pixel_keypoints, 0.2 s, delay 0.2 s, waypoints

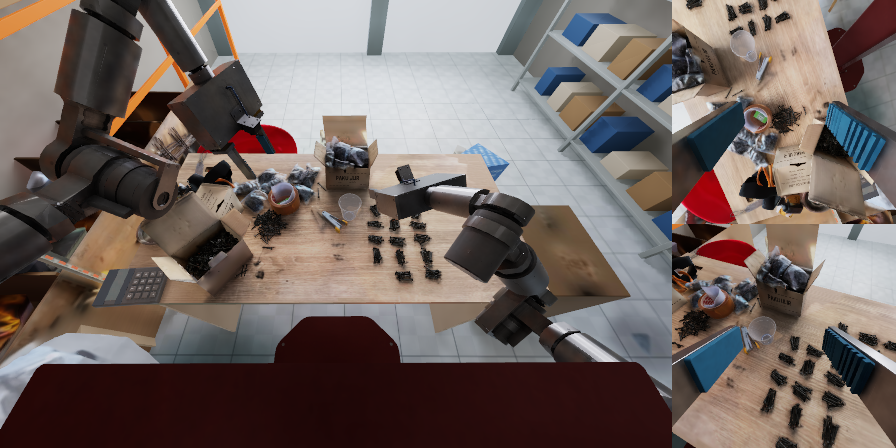R 128 -85 555, -26 -23 94, 94 -30 18, 74. L -167 -138 498, 29 60 74, -34 79 -51, 74. Base. Head 0 57. Camera 634, 0 -54 -84

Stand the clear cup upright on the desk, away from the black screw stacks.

R581455500535455498569439500 L388326501412429500434387501 B520494501 E500499
